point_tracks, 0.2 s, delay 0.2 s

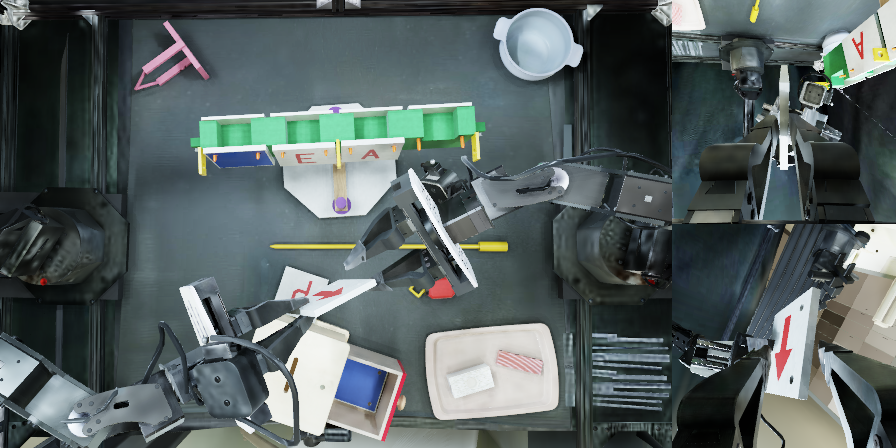R 29 54 543, -84 43 32, 54 73 43, 31. L -37 94 519, 80 -34 49, -36 -93 -7, 7. Camera 862, -1 -4 -100
0: (460.1, 226.1, 0.504)
1: (350.2, 256.2, 0.532)
2: (373.4, 287.0, 0.553)
10: (197.6, 364.6, 0.460)
11: (297.3, 298.9, 0.518)
12: (306.3, 321.7, 0.520)

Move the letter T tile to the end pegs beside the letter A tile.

0: (429.5, 211.6, 0.484)
1: (320.5, 252.3, 0.514)
2: (346.5, 263.4, 0.554)
10: (165.3, 376.2, 0.457)
11: (274.8, 314.8, 0.507)
12: (277.3, 328.8, 0.517)
